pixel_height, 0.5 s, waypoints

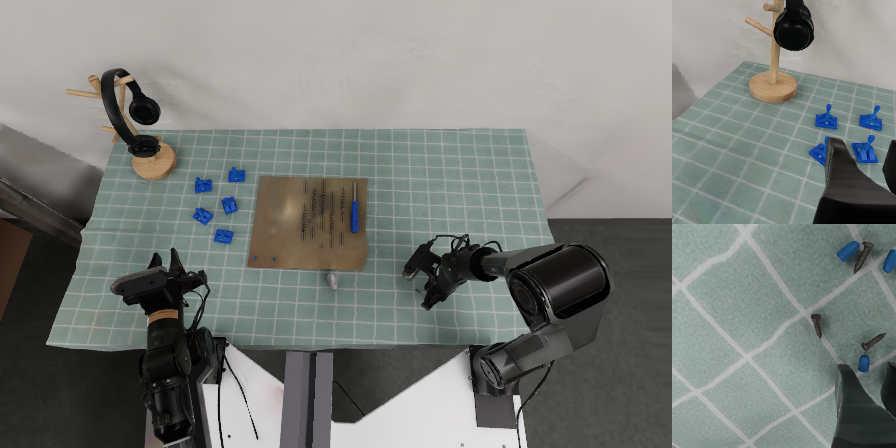R 239 893 200, 1 100 0, 62 0 78, 18. L -333 704 219, -28 31 91, 96 2 29, 26. Camera 910, 0 92 38, 100 0 0

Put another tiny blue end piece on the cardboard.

R435289012500499500499 L166258206500500500499
